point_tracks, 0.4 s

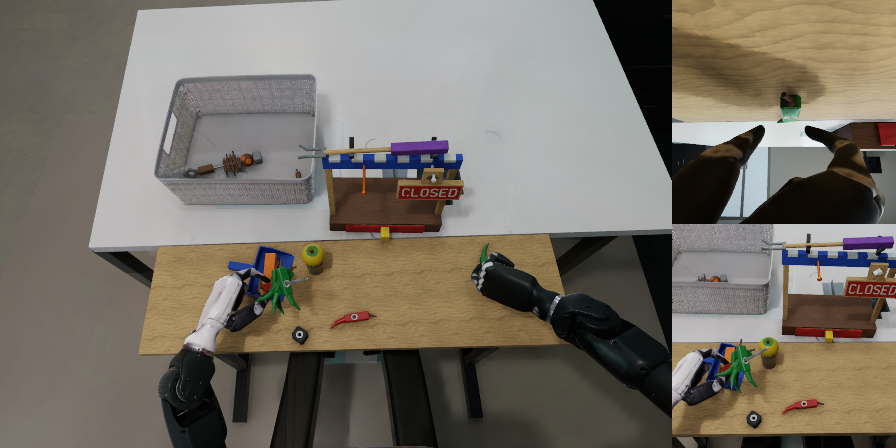R 315 90 877, 7 -39 92, -100 -3 6, 33, tips 2 88 168, 2 139 186, -10 96 122, -27 101 119, -48 106 117. L -124 119 807, 81 -12 57, -23 -96 13, 15, tips -4 107 162, -3 144 171, 7 109 114, 24 112 115, 42 111 114. Camera 862, -4 -45 -89
0: (507.9, 300.6, 0.767)
1: (504.0, 268.5, 0.875)
2: (477.3, 267.5, 0.879)
3: (0.002, 0.088, 0.168)
4: (0.002, 0.139, 0.186)
5: (-0.010, 0.096, 0.122)
6: (-0.027, 0.101, 0.119)
7: (-0.048, 0.106, 0.117)
10: (206.8, 301.6, 0.739)
11: (267.7, 278.3, 0.809)
12: (271.7, 296.8, 0.805)
13: (-0.004, 0.107, 0.162)
14: (-0.003, 0.144, 0.171)
15: (0.007, 0.109, 0.114)
16: (0.024, 0.112, 0.115)
17: (0.042, 0.111, 0.114)

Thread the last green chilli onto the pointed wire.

0: (504.8, 303.1, 0.780)
1: (502.2, 271.5, 0.889)
2: (473.1, 270.5, 0.893)
10: (207.6, 300.7, 0.738)
11: (269.6, 281.8, 0.807)
12: (271.7, 292.4, 0.805)
13: (-0.004, 0.106, 0.163)
14: (-0.003, 0.143, 0.171)
